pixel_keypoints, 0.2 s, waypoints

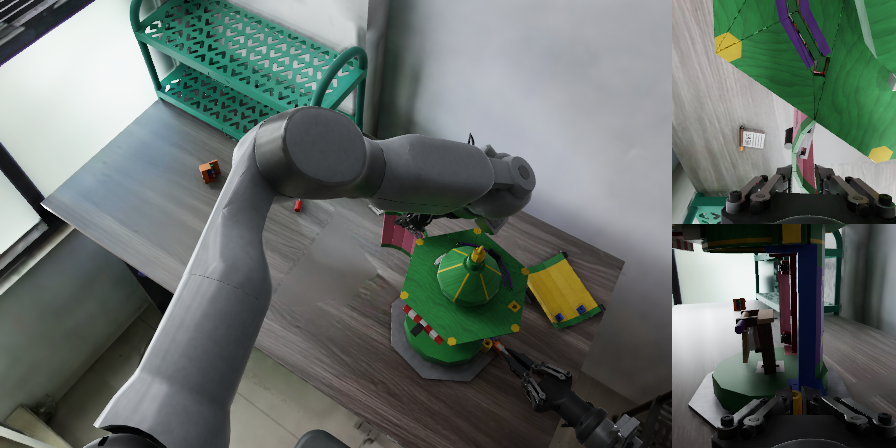R 323 245 1032, -62 -54 57, 78 -54 33, 12. L 126 -11 1055, -36 17 92, -64 68 -37, 23. Camera 1073, 0 -52 -86

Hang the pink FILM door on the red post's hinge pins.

R723760500663701499676683501 L591481495551512494566486496
